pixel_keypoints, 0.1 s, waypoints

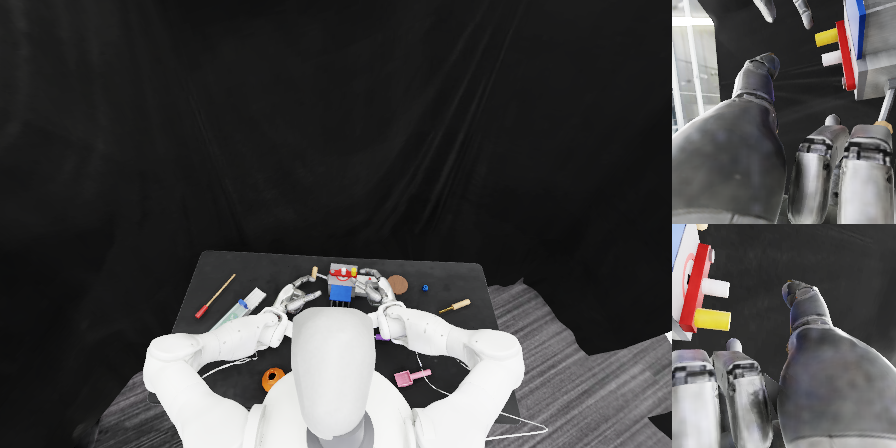R 78 194 1217, -86 -38 34, -44 22 -87, 64, tips -41 -58 204, -42 -134 203, -19 -75 100, -1 -79 94, 18 -86 82. L -73 232 1214, 96 -19 23, -28 -37 89, 70, tips -52 57 201, -54 140 200, -27 76 99, -7 78 93, 13 87 85. Camera 1209, 0 -64 -77

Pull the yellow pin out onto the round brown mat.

R550590496525568500516580523t503492499i504511499 L447593490478581492482603509t502505500i503493500
